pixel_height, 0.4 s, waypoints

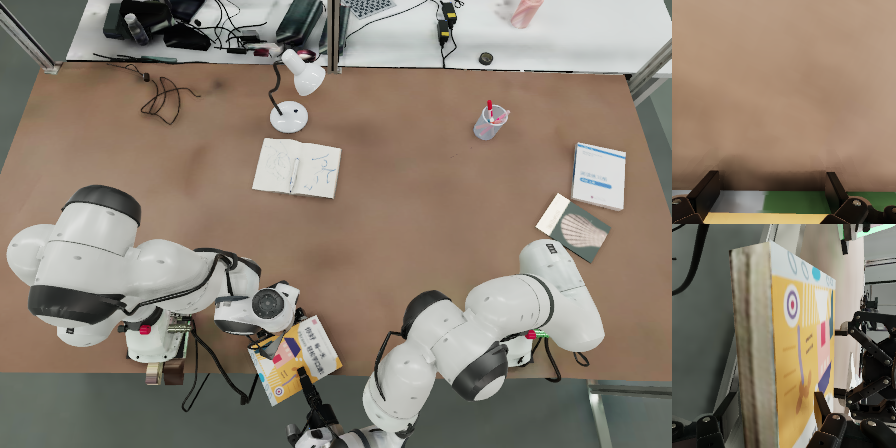R -73 1207 2, -40 42 82, -19 -91 37, 68. L -137 1210 136, 1 100 -3, 90 0 45, 89. Camera 1216, 2 93 37, 100 -2 0

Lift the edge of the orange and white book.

R305377019499499500491 L285331009500500500500
